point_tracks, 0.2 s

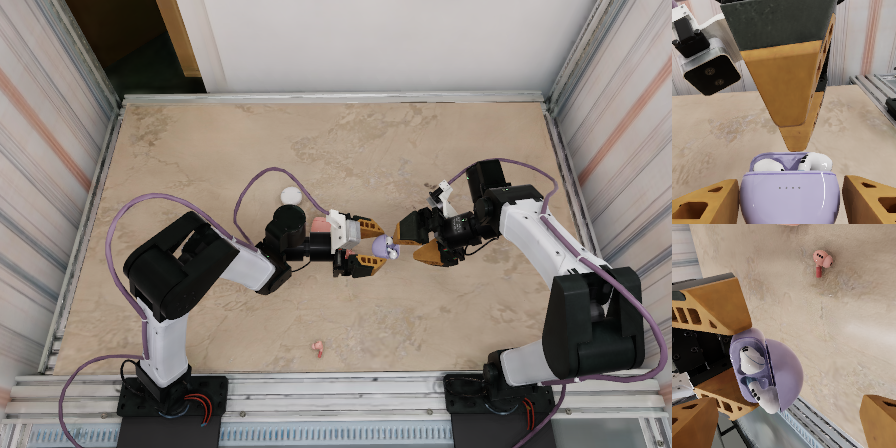R 138 44 912, -79 30 53, 61 45 65, 69. L 82 44 918, 100 0 7, 3 89 -45, 49. Camera 962, -1 -49 -87
0: (468.1, 228.6, 0.848)
1: (396.2, 237.1, 0.883)
2: (420.3, 256.8, 0.941)
10: (316.3, 246.8, 0.910)
11: (380.5, 263.7, 0.903)
12: (378.0, 230.6, 0.934)

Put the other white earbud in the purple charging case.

0: (464.7, 227.8, 0.850)
1: (392.3, 235.8, 0.875)
2: (414.1, 254.4, 0.940)
10: (314.9, 248.2, 0.916)
11: (377.6, 255.1, 0.921)
12: (376.7, 243.3, 0.933)
